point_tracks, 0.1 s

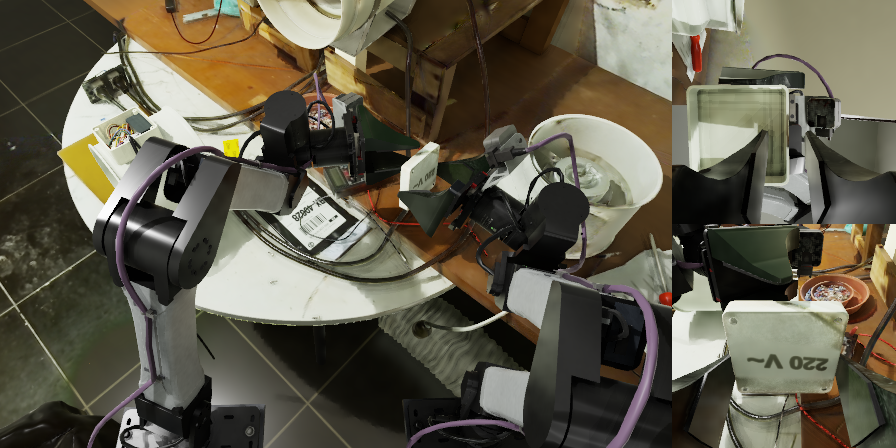R 132 -65 676, -73 -61 31, 67 -55 51, 80. L 108 -105 659, 99 -11 2, -7 -71 -70, 29. Camera 697, 0 -56 -83
0: (490.0, 229.5, 0.639)
1: (403.8, 198.3, 0.651)
2: (441.4, 165.2, 0.702)
10: (328.3, 161.6, 0.657)
11: (410.3, 138.6, 0.641)
12: (408.7, 166.3, 0.676)

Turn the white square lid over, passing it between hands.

0: (490.1, 229.5, 0.639)
1: (406.6, 195.8, 0.654)
2: (439.0, 167.3, 0.698)
10: (328.3, 161.6, 0.657)
11: (409.8, 147.2, 0.652)
12: (409.1, 158.4, 0.666)
